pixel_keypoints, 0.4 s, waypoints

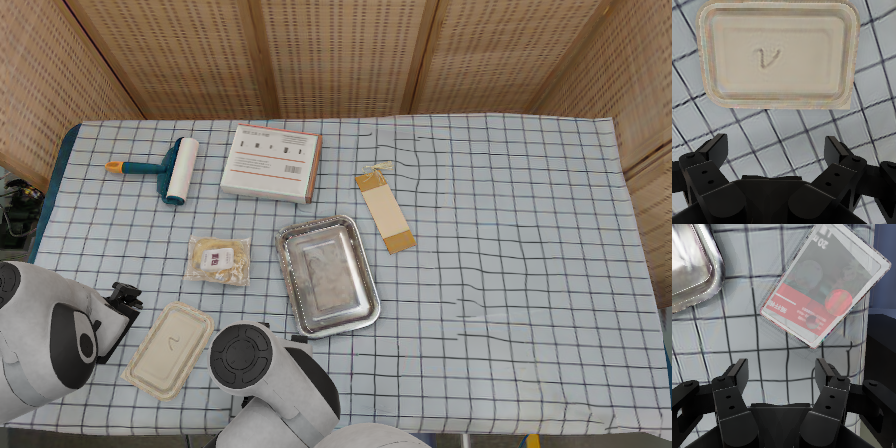R -142 263 740, -12 37 92, -8 92 -38, 60. L -412 199 772, -2 38 93, -45 83 -34, 85. Camera 870, 1 -37 -93

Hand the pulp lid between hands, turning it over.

R419707500427676501421748498 L273648576288697567318626564
